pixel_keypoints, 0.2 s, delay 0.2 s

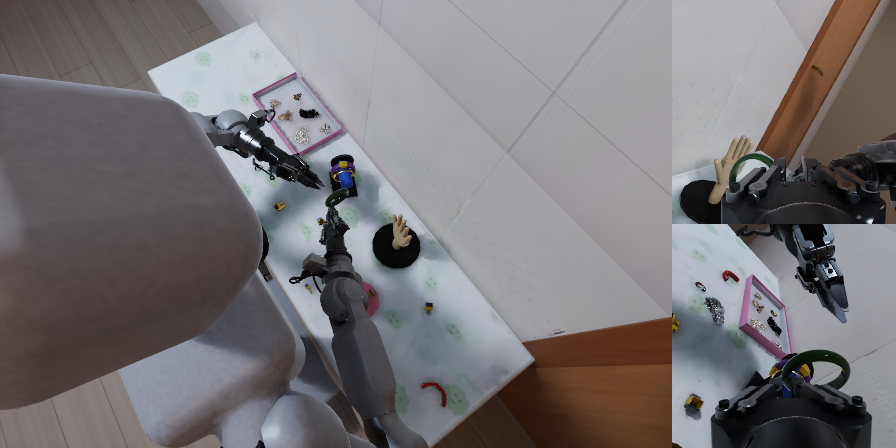R -13 -48 1032, -9 -74 66, 56 -59 -59, 7. L -44 -99 957, 81 56 -19, -50 49 -72, 17. Camera 1105, 0 -38 -93

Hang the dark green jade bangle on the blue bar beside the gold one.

R498518528497475527501469532 L448407500479450498488439504
